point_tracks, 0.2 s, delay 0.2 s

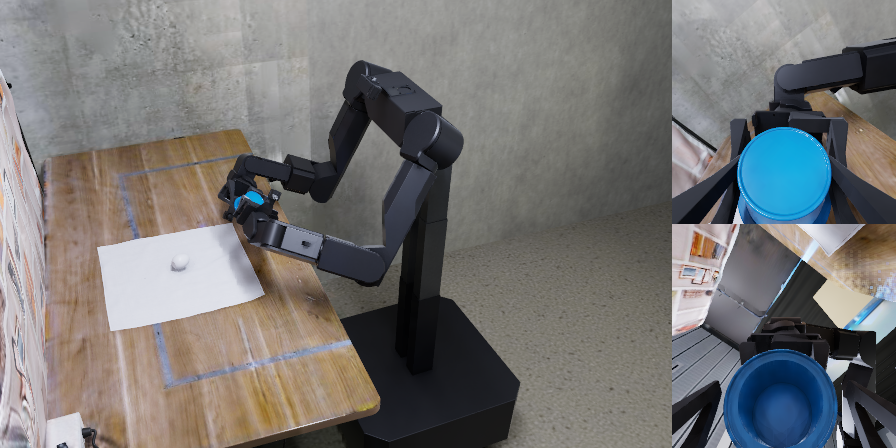R -258 -45 2017, 22 53 -82, 81 37 46, 98. L -237 -59 1988, -24 -55 80, 80 36 49, 63. Base. Camera 1243, 0 -83 -56
0: (242.2, 188.0, 2.115)
1: (228.9, 200.3, 1.990)
2: (264.2, 216.0, 2.044)
10: (259.4, 226.3, 1.892)
11: (265.3, 208.6, 2.009)
12: (240.2, 197.7, 1.968)
base: (0.000, 0.000, 0.000)

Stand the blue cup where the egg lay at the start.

0: (241.5, 187.7, 2.110)
1: (229.5, 200.7, 1.986)
2: (263.0, 215.7, 2.039)
10: (259.4, 226.3, 1.892)
11: (263.7, 207.9, 2.006)
12: (241.9, 198.4, 1.971)
base: (0.000, 0.000, 0.001)
